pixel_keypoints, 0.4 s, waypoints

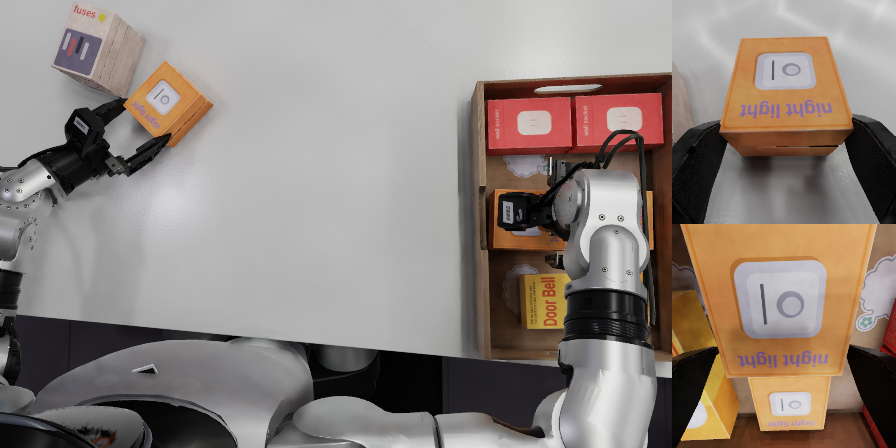R 249 -3 668, 13 9 99, 7 -99 8, 77. L -243 -132 750, 68 -59 44, 70 69 -17, 63. Camera 740, -13 -7 -99

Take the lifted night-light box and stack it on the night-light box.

R745479500715541502717451499 L229423500337385499288309502
